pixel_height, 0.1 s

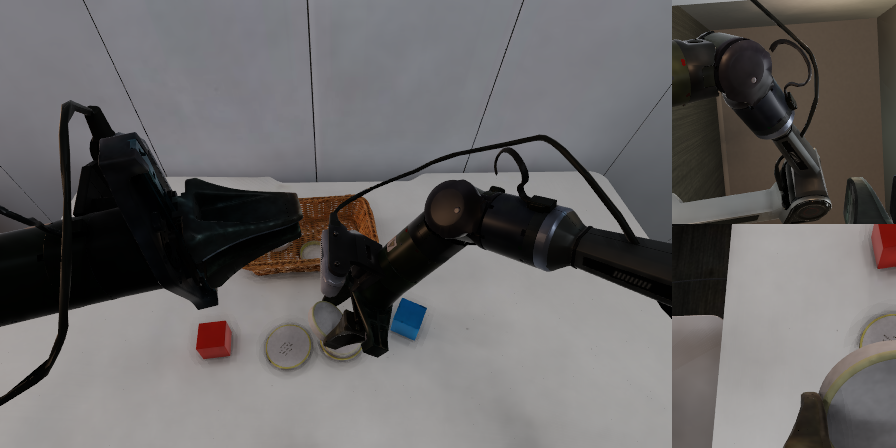R -4 462 222, -60 79 -15, -3 16 99, 59. L -41 198 172, 96 -2 26, -1 -100 -4, 13. Camera 688, 0 77 64, 100 0 0

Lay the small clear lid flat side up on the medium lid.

R338318196503498483489 L278217490500500500501
